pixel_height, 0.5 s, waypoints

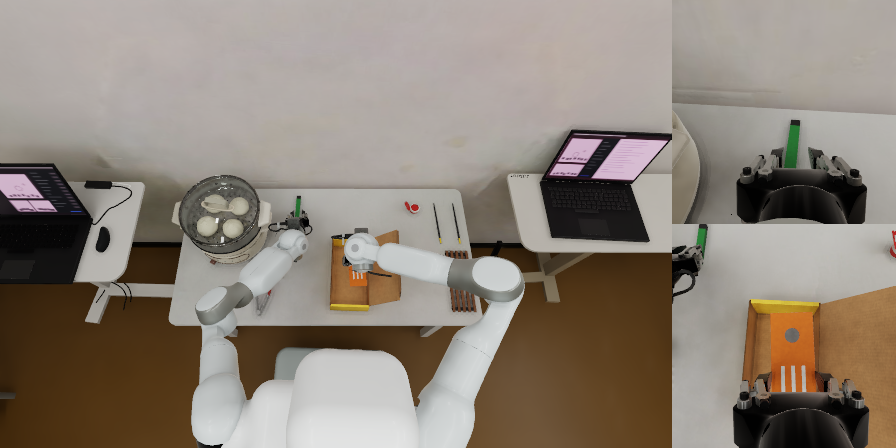R 77 1240 438, -1 98 22, 100 0 4, 60. L -155 1361 707, -5 61 79, 100 -1 7, 36. Camera 1413, 0 90 43, 100 0 0

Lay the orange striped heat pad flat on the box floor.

R353269115499507501485 L298212052500500500501
